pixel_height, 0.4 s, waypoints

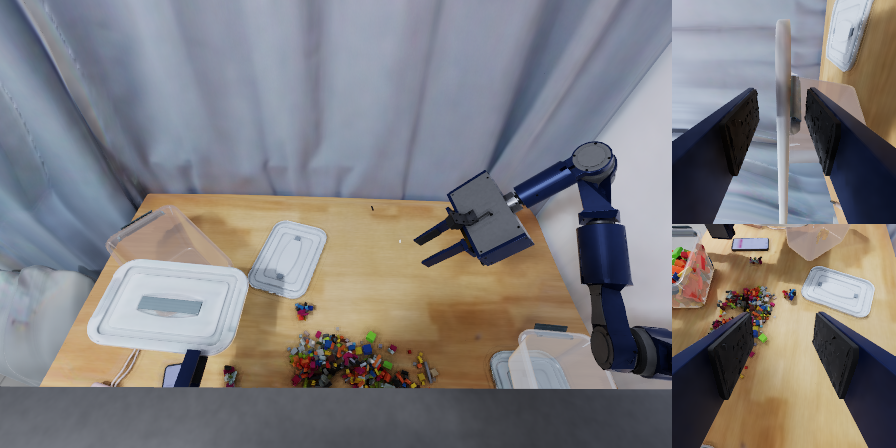R 187 536 360, -70 70 -10, -14 0 99, 45. L -271 668 185, 10 -6 99, 0 100 6, 34. Base. Camera 823, 1 78 62, 100 -1 0

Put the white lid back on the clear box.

R426250288500500500501 L197357157500500500493 B500500500
